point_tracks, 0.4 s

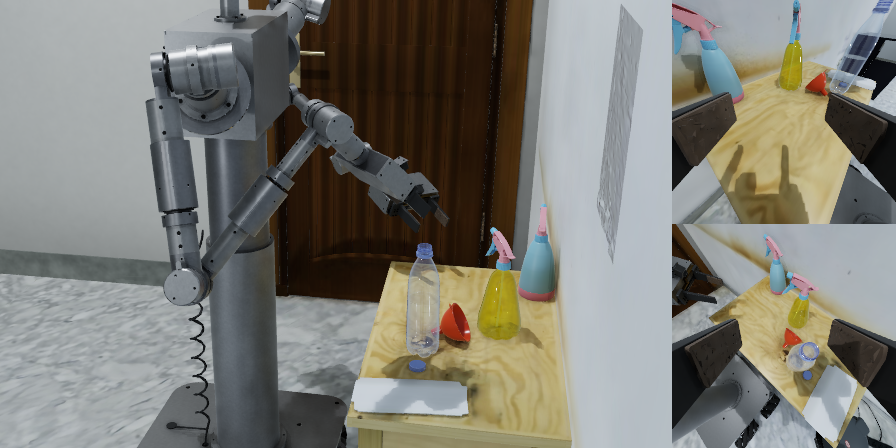R 144 -42 1733, 60 51 61, 53 32 -79, 78. L 223 -3 2101, 49 62 -62, -84 16 -51, 78. Base. Camera 931, 0 -93 -38
0: (374.1, 169.2, 1.659)
1: (395.1, 195.3, 1.772)
2: (424.9, 210.4, 1.695)
10: (403.0, 192.7, 2.175)
11: (413.6, 226.1, 2.076)
12: (446.3, 219.6, 2.126)
base: (0.000, 0.000, 0.000)

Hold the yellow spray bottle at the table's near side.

0: (374.0, 169.1, 1.659)
1: (395.1, 195.1, 1.772)
2: (424.8, 210.3, 1.695)
10: (422.1, 228.2, 2.109)
11: (432.8, 256.9, 1.997)
12: (467.9, 250.4, 2.043)
